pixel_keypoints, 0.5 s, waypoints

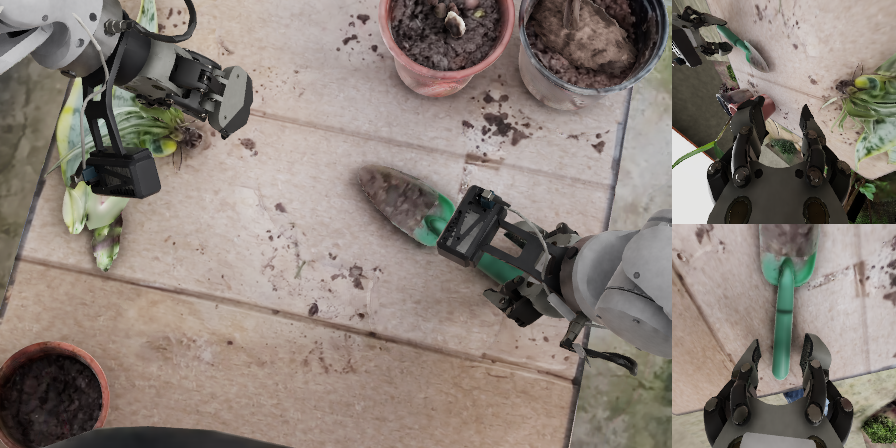R 173 48 1019, -36 1 93, 52 -83 21, 57. L -109 -108 947, 62 31 72, -75 -6 66, 45. Camera 1024, 0 -20 -98

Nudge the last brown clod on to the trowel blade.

R770570427671617435712510436 L287245500361329502410328498
